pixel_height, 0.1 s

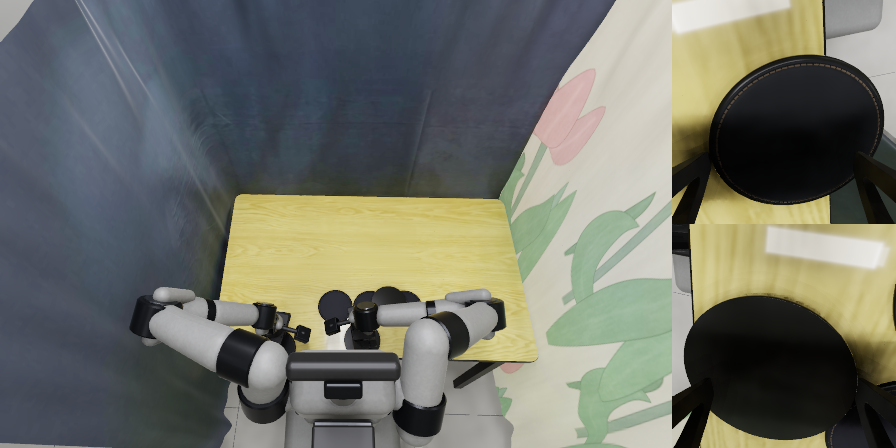R 60 1228 333, 2 99 -13, -15 13 98, 89. L -202 1229 310, -3 99 -16, -17 -17 -97, 90. Camera 1249, -1 86 51, 100 1 0

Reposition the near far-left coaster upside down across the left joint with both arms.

R361333022501499500501 L277337029500500499499
